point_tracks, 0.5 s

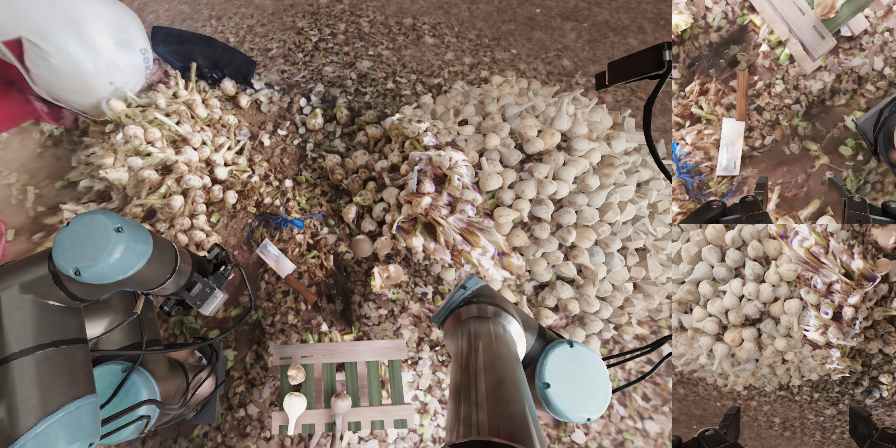R 398 -198 422, -2 -15 99, -99 16 0, 88. L -240 122 617, 2 33 94, -58 77 -26, 53. Camera 893, -2 -33 -94
0: (748.2, 38.3, 0.304)
1: (670.1, 70.8, 0.422)
2: (591.1, 83.7, 0.423)
10: (185.1, 275.3, 0.504)
11: (201.2, 301.4, 0.608)
12: (226.6, 271.0, 0.626)

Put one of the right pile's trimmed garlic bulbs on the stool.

0: (575.7, 54.2, 0.451)
1: (535.7, 68.5, 0.574)
2: (500.7, 112.1, 0.566)
10: (185.2, 275.3, 0.504)
11: (201.3, 301.3, 0.608)
12: (226.5, 271.0, 0.626)
